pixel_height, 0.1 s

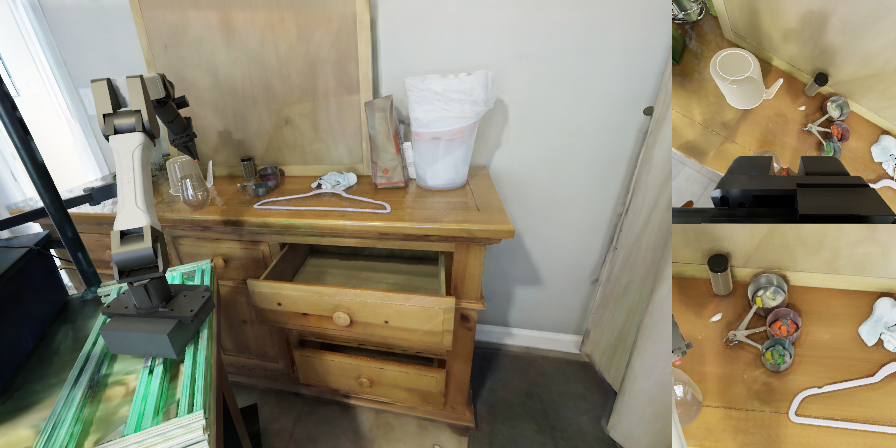R -474 225 1031, 4 80 60, 96 -19 20, 5. Camera 385, -4 44 90, 100 10 0

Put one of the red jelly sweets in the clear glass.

R190161156491504499496
